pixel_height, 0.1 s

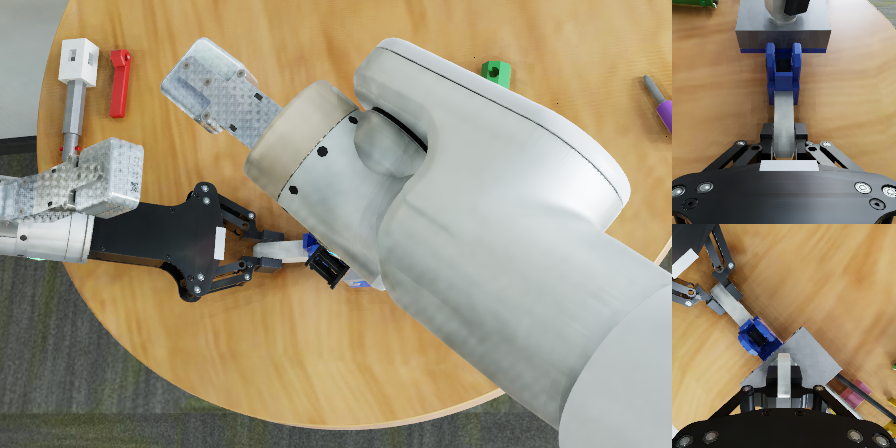R -177 651 209, -24 95 22, 69 0 72, 8. L -273 698 216, 77 64 -3, -3 -1 -100, 14. Camera 715, -28 91 31, 96 29 0

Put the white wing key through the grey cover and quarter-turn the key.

R368232063500482499492 L264251018500500500486
